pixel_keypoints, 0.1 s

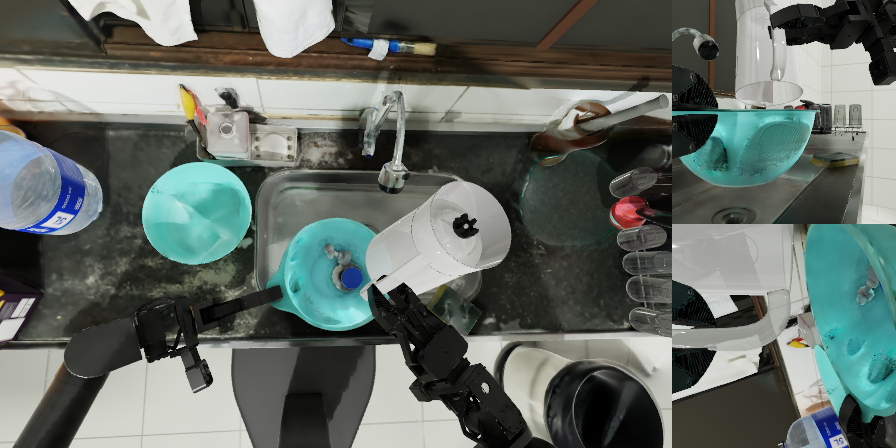R 71 104 577, -64 -74 22, -73 48 -48, 17. L -120 137 703, 95 -30 13, -8 16 98, 3. Camera 856, 9 -17 -98

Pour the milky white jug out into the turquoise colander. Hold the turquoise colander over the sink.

R593685499547590492539601507 L363645477424611476423612484
